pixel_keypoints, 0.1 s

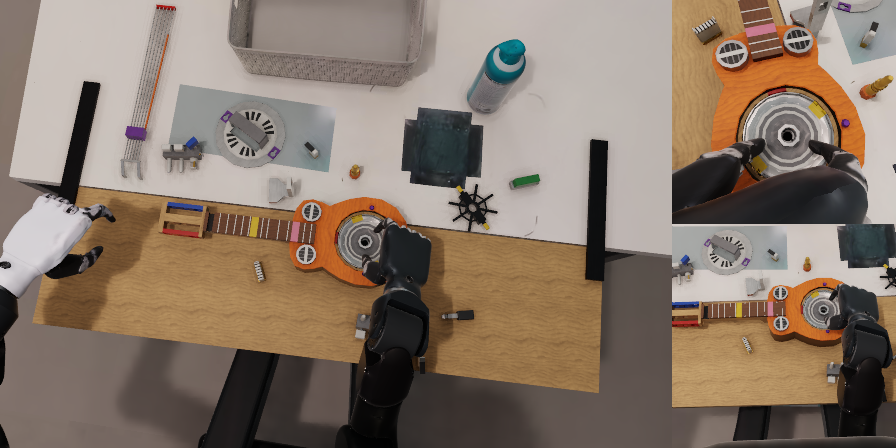R 58 35 986, -47 -6 88, 38 -91 14, 40, tips -17 90 168, -16 152 178, -33 104 137, -39 104 115, -53 104 115. L -347 19 877, 52 20 83, 46 -89 -8, 43, tips 42 102 149, 42 169 146, 50 116 106, 63 116 91, 86 113 82. Camera 1038, 0 -20 -98

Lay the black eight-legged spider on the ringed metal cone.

R601539492546555491565489490t500496501i500507500 L191495500278489500258549500t500501500i500499500l500500500
